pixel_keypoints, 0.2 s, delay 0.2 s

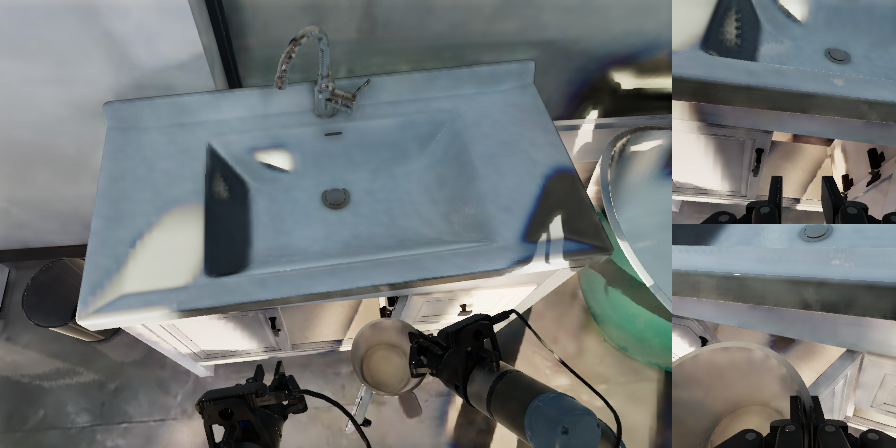R 146 207 778, -40 -14 90, 89 -28 35, 7. L -106 237 688, 3 -33 94, 97 -20 -10, 29. Camera 762, 1 -48 -88

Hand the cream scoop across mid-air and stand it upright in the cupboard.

R542732495508675497518671493 L419808500450717500419724500
